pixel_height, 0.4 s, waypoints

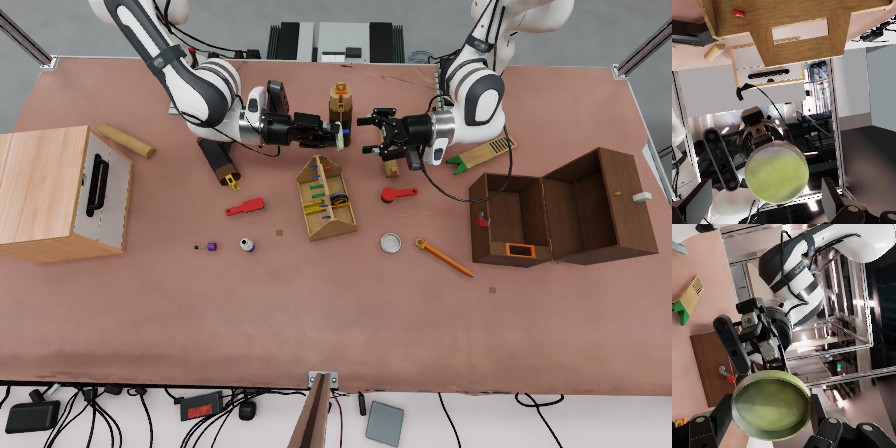R 2 610 437, 100 3 -9, 1 -98 -21, 68. L 57 622 445, -99 -1 -11, 11 -14 -98, 89. Camera 936, 0 95 32, 100 0 0

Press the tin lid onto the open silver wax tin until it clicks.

R333138315498504503461 L359136314500500500500
